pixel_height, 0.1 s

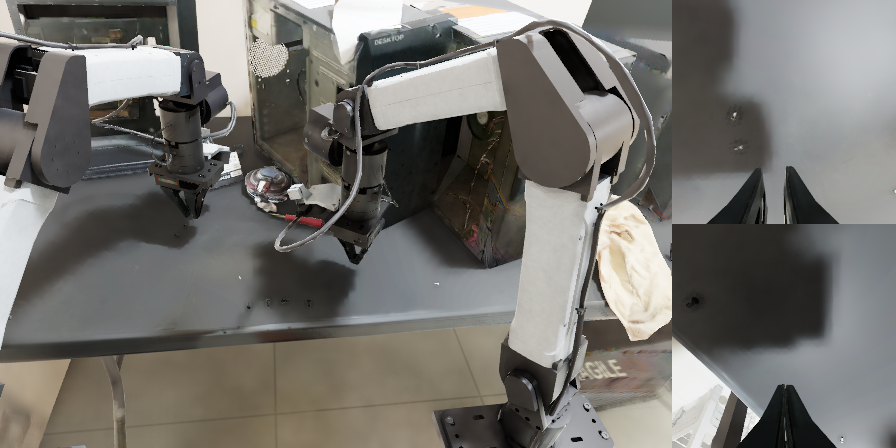R 62 485 544, 2 100 0, 44 -1 90, 2. L -213 495 651, -2 100 0, 96 2 -26, 14. Camera 553, 4 62 79, 100 -7 0

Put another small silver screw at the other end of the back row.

R321253054501556501498 L183206051499520499499
